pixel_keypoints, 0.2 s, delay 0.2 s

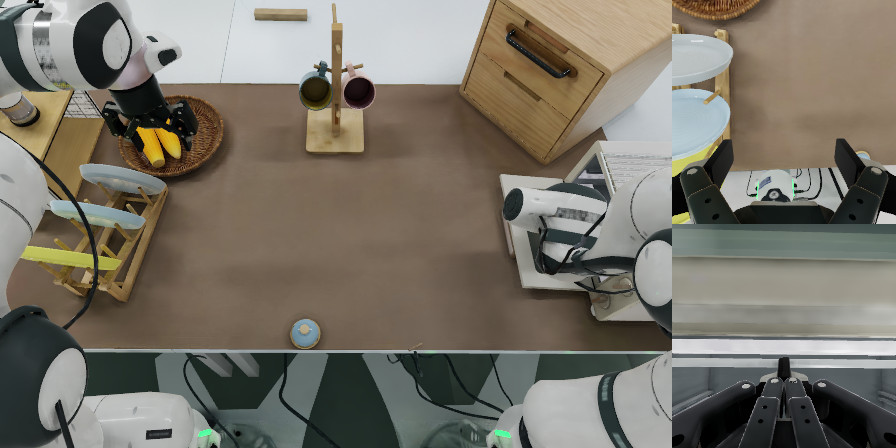R 672 27 1014, 90 21 38, -1 -87 49, 0. L -320 -141 813, 3 55 83, 100 0 -3, 88. Camera 949, 1 -48 -88

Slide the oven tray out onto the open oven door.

R745506509783531503779515506
